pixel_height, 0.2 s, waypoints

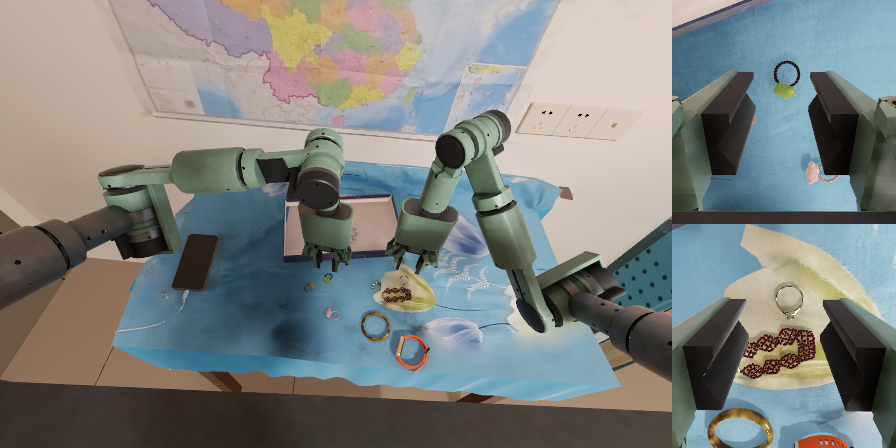R 176 626 371, 0 100 1, 97 0 -26, 36. L -7 625 374, 1 100 2, 97 -1 -24, 28. Base. Head 0 52. Camera 690, 2 79 61, 100 -2 0

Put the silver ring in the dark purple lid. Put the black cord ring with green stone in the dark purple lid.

R408268057500497499499 L327265058499500501501 B500500500 E500500
